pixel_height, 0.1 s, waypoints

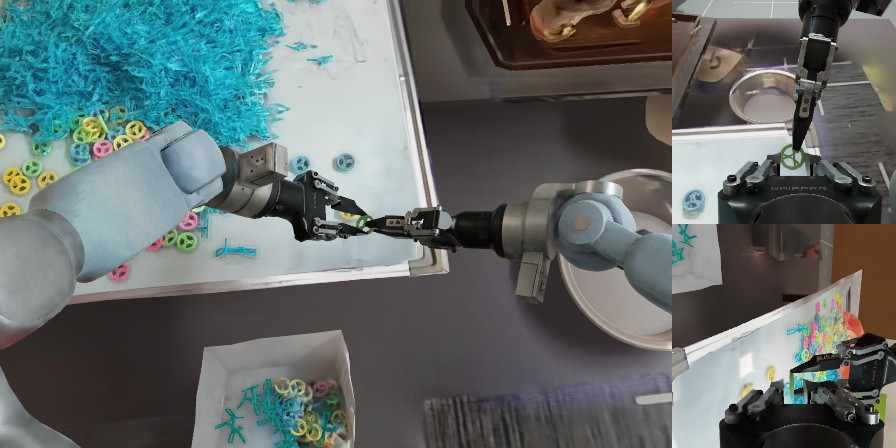R 55 1067 377, -88 43 18, -44 -90 -1, 21. L 35 1068 383, 72 69 2, 2 0 -100, 27. Camera 1158, 0 94 34, 100 0 0

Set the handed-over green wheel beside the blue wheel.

R374226089501500501479 L361223090500499500489
